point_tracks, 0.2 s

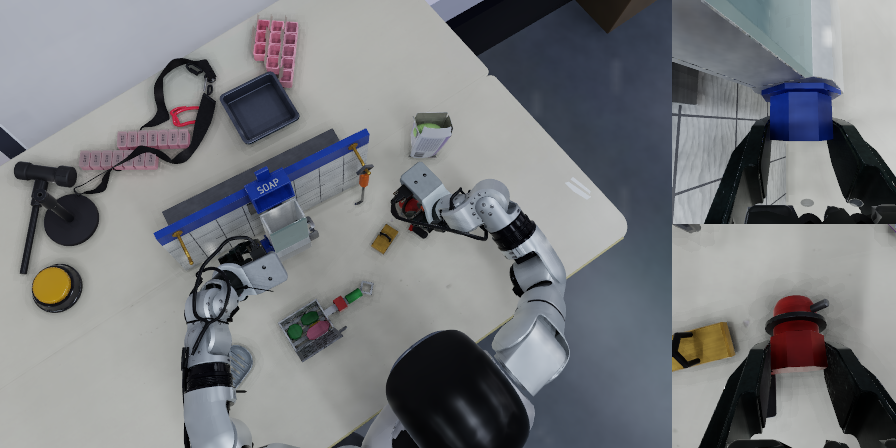R 144 -24 1173, -33 -5 94, 74 -63 23, 33. L -127 49 1092, 35 -42 84, 41 87 26, 37. Camera 1139, 0 -29 -96
0: (450.2, 212.6, 1.060)
1: (406.3, 219.6, 1.167)
2: (427.4, 201.2, 1.179)
10: (223.8, 289.8, 0.991)
11: (267.1, 268.3, 1.099)
12: (252.0, 238.7, 1.084)

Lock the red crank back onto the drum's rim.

0: (450.3, 211.8, 1.060)
1: (413.7, 213.3, 1.171)
2: (421.7, 206.3, 1.176)
10: (223.7, 289.9, 0.991)
11: (262.3, 259.0, 1.095)
12: (256.9, 248.6, 1.089)
